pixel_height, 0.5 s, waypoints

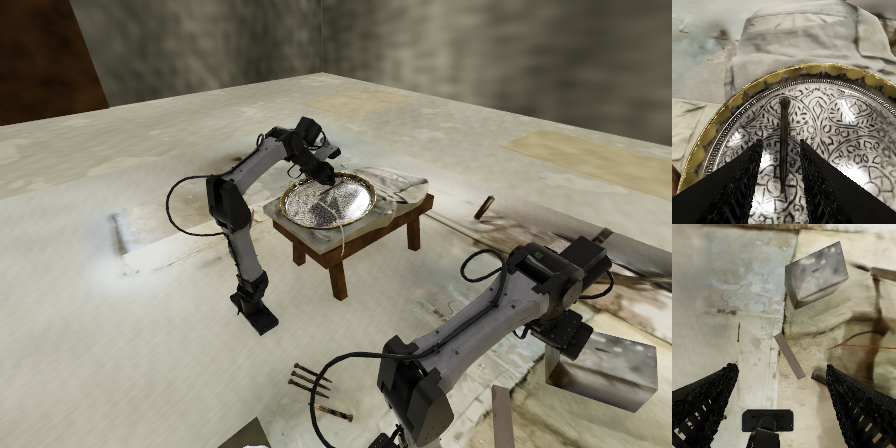R 384 525 410, 38 87 31, 66 -2 -75, 94. L -26 508 1003, 50 75 42, 66 -2 -75, 41. Camera 847, 0 56 83, 100 0 0

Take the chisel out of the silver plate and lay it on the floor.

R538330322 L330188311505500496499
